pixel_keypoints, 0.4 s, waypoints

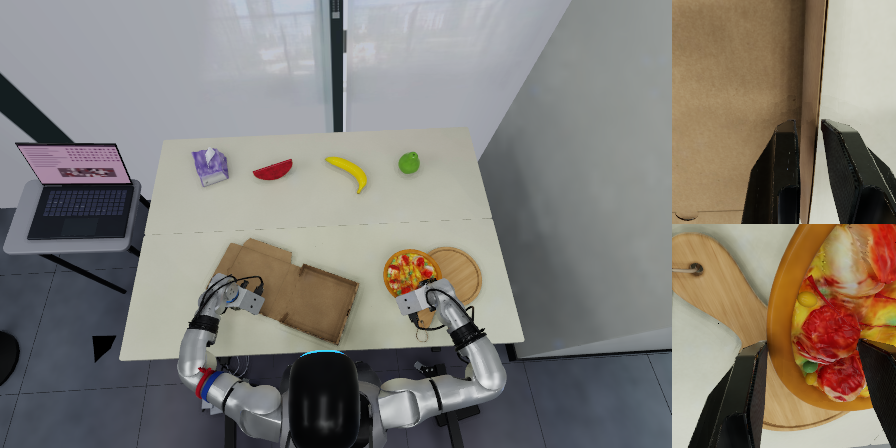R 244 193 977, 2 20 98, -35 -92 19, 44. L -278 233 1032, 2 47 88, -35 83 -43, 13. Camera 1062, -2 -43 -90

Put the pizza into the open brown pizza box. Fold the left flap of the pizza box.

R569616493562619499559608490 L393602502403626505406617499
